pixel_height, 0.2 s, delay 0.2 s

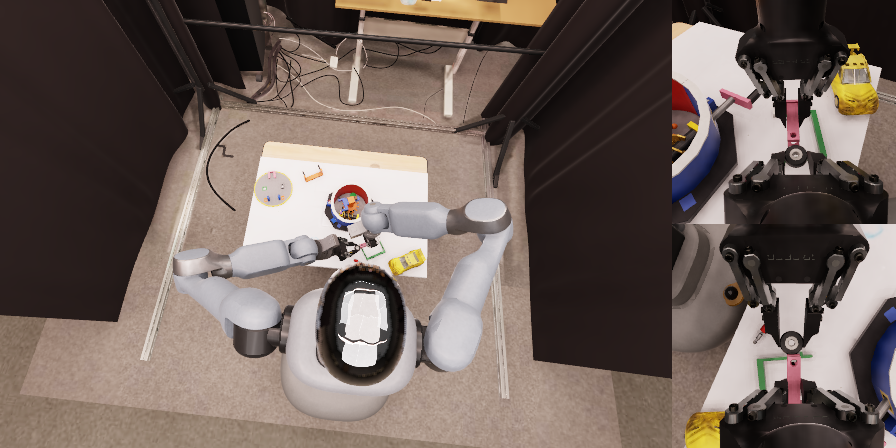R 146 1323 352, 2 100 -4, -33 4 94, 14. L 101 1321 334, 66 72 21, 32 -1 -95, 25. Camera 1400, 1 95 31, 100 -1 0

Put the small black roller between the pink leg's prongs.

R367245076504500502486 L356248084500501500489
